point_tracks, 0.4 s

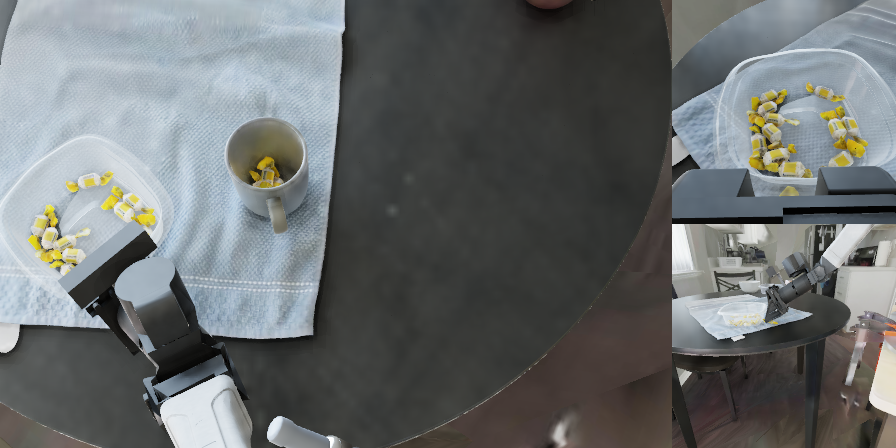R -232 81 1022, -59 -39 71, 73 -63 25, 11. Camera 1003, 0 -36 -93
0: (177.9, 349.5, 0.937)
1: (117.0, 306.2, 1.018)
2: (138.9, 288.0, 1.026)

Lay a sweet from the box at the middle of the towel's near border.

0: (178.6, 348.7, 0.934)
1: (111.1, 310.0, 1.012)
2: (144.4, 282.2, 1.024)
